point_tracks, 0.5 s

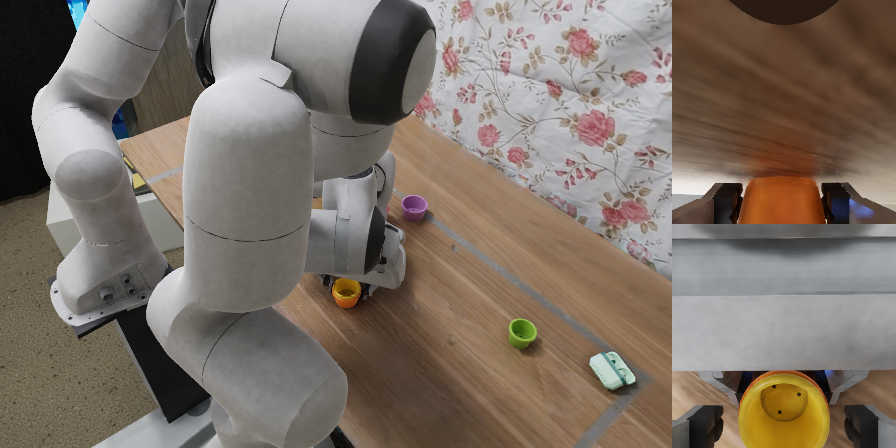R 21 114 1006, 0 71 71, 96 20 -19, 71. L 23 130 1035, -22 96 -15, 96 19 -19, 46. Camera 837, 0 -71 -70
0: (348.3, 240.9, 0.922)
1: (324.1, 279.2, 1.015)
2: (370.4, 289.7, 0.997)
10: (361.3, 231.4, 1.054)
11: (364.4, 294.5, 1.029)
12: (331.9, 287.2, 1.042)

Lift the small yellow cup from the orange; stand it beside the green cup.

0: (348.4, 240.8, 0.920)
1: (327.9, 280.0, 1.012)
2: (366.5, 288.8, 0.997)
10: (361.2, 231.3, 1.054)
11: (363.2, 294.2, 1.029)
12: (332.8, 287.4, 1.041)
